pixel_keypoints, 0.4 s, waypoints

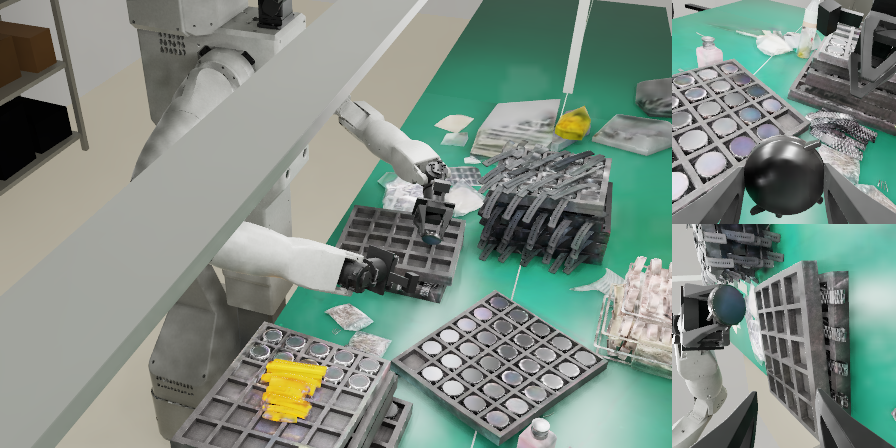R 137 104 1828, 50 -3 87, -25 95 18, 36. L 247 25 1942, -12 74 -66, -98 -18 -3, 47. Base. Camera 1337, 0 -83 -56

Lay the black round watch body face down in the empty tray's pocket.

R517569503539575508527609497 L597448495591511512611513518 B500500500
